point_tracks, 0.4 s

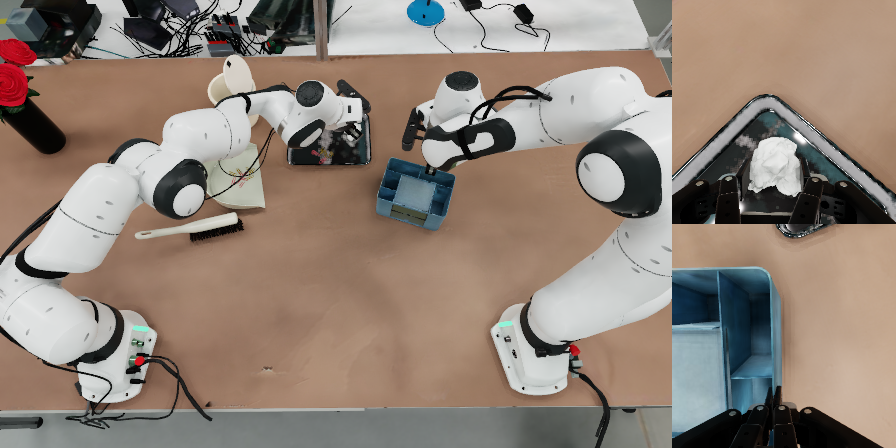R 269 -155 1223, 0 41 91, 31 -86 39, 3. L 48 -300 1358, 31 5 95, 68 69 -26, 51. Camera 1141, 0 -41 -91
0: (438.9, 145.6, 1.114)
1: (428.7, 173.2, 1.219)
2: (430.6, 166.6, 1.228)
10: (339.7, 119.1, 1.244)
11: (358.8, 136.8, 1.349)
12: (343.6, 122.7, 1.367)

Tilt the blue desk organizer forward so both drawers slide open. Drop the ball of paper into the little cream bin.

0: (439.7, 145.8, 1.114)
1: (429.5, 173.0, 1.219)
2: (431.2, 167.2, 1.227)
10: (339.7, 119.0, 1.245)
11: (354.6, 132.8, 1.354)
12: (347.9, 126.7, 1.362)
